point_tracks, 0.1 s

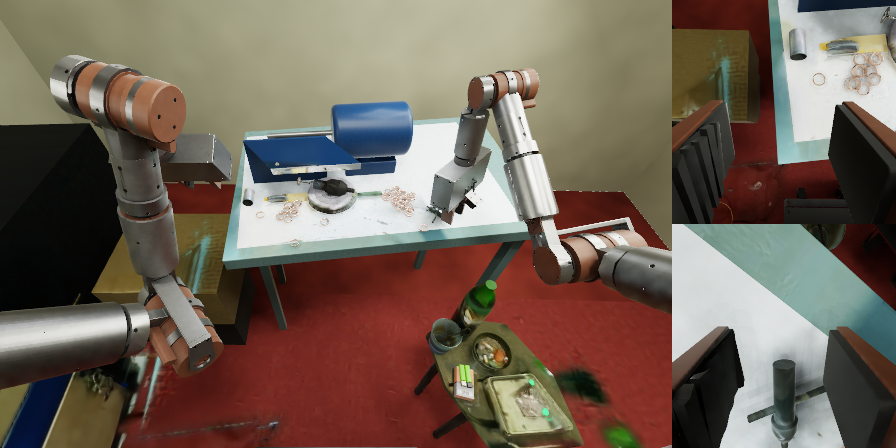R 274 -26 751, 9 70 70, -72 53 -44, 35. L -244 -80 589, -1 18 98, 100 0 1, 41. Base. Head 0 49. Camera 589, 0 -65 -76
0: (462.2, 170.9, 0.667)
1: (459.0, 206.8, 0.763)
2: (445.8, 219.1, 0.739)
10: (170.5, 154.8, 0.471)
11: (220.0, 180.4, 0.589)
12: (186.5, 180.4, 0.589)
base: (0.000, 0.000, 0.000)
head: (0.000, 0.848)

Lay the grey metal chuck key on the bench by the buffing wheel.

0: (461.7, 171.8, 0.668)
1: (458.3, 207.9, 0.764)
2: (445.8, 219.4, 0.741)
10: (170.6, 154.9, 0.471)
11: (219.7, 180.4, 0.589)
12: (186.9, 180.4, 0.588)
head: (0.000, 0.846)
